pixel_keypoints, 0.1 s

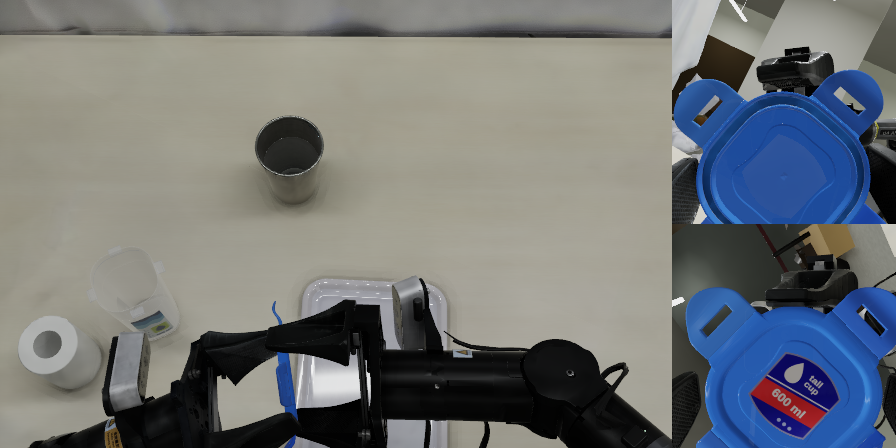R -38 133 648, -99 0 12, 7 80 59, 98. L -51 135 649, 90 -41 -14, 15 59 -79, 87. Camera 994, 0 -37 -93

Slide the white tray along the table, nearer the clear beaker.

R597739500448662502463796498 L319813500445791517436685485
